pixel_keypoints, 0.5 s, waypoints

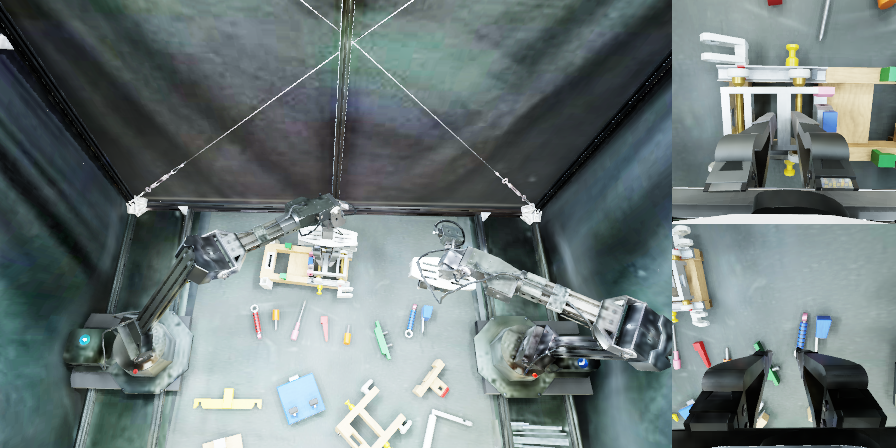R 216 149 1105, -20 32 92, 96 24 13, 20. L -28 106 1247, -6 67 74, -100 -10 1, 13. Camera 1236, 3 -44 -90

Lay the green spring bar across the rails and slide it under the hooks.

R605582504577594504596601505 L492514498482555498499558498
